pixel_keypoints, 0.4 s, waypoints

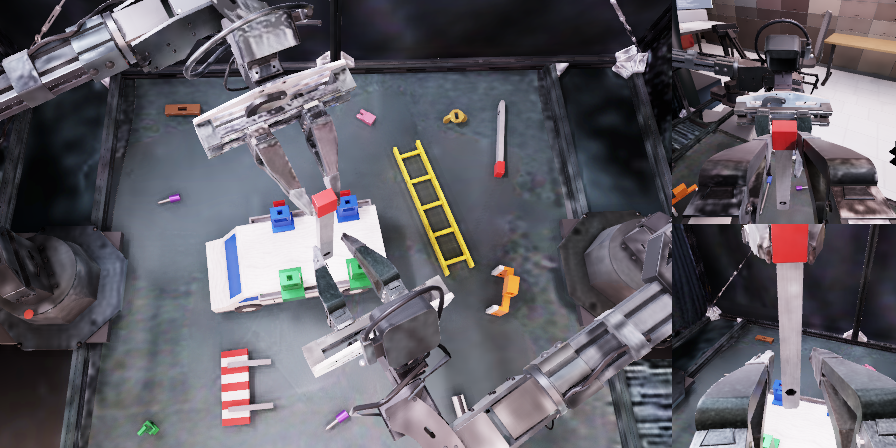R -3 27 510, -46 -82 36, 89 -41 20, 25. L -13 -23 451, 44 89 -10, -89 41 -21, 20. Camera 822, 1 -34 -94

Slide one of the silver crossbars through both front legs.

R567733478486587479529556482 L431296501477470505496456496
